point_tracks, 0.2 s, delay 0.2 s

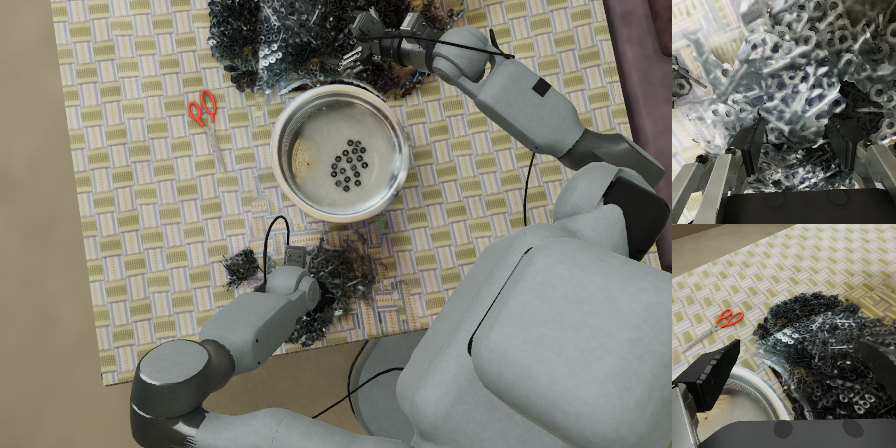R -9 -378 1295, -75 -28 60, 45 -88 14, 100. L -86 157 1440, -2 14 99, 99 12 0, 53. Camera 1482, 1 -15 -99
0: (378.3, 44.4, 1.223)
1: (318.2, 62.6, 1.286)
2: (344.7, 12.8, 1.304)
10: (295.6, 291.6, 1.321)
11: (314.0, 295.7, 1.440)
12: (282.0, 291.7, 1.440)

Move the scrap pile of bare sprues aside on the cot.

0: (378.3, 44.4, 1.223)
1: (318.2, 62.6, 1.286)
2: (344.8, 12.7, 1.304)
10: (295.2, 291.7, 1.321)
11: (310.8, 295.5, 1.440)
12: (283.7, 292.1, 1.440)
